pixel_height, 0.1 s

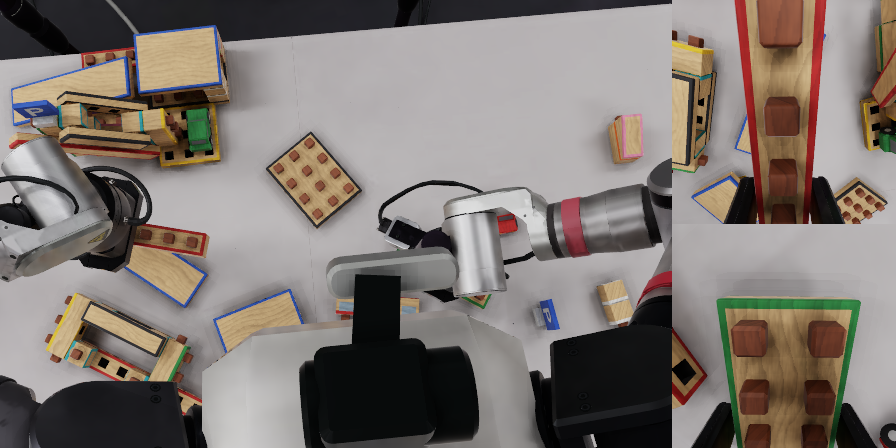R 171 1187 119, 0 100 -1, 47 1 88, 63. L -291 1051 153, 0 100 0, 16 0 99, 31. Camera 1224, 0 99 15, 100 0 0

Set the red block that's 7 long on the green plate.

R427252042501459500459 L124232173500500500469
